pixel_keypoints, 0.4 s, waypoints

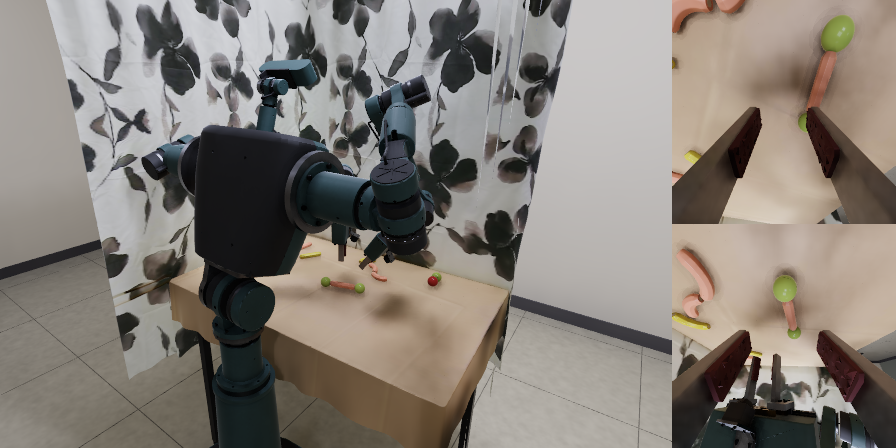R 98 116 1248, -48 65 58, -55 30 -78, 49. L 21 103 1338, 0 95 33, -20 32 -93, 33. Camera 656, 0 -94 -34

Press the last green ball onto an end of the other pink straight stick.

R553519500538549503525563497 L494485608496536605492527607
